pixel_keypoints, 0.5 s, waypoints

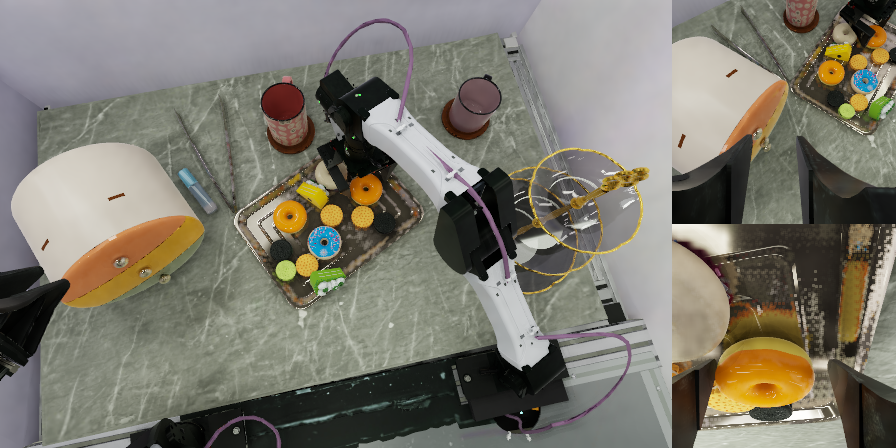R 62 -90 790, 1 25 97, 89 -45 10, 85. L -305 59 384, 32 -71 62, 93 35 -9, 34. Camera 761, 0 -26 -97

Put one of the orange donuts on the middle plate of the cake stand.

R533406498505459497551425498 L115757501233600500185570501
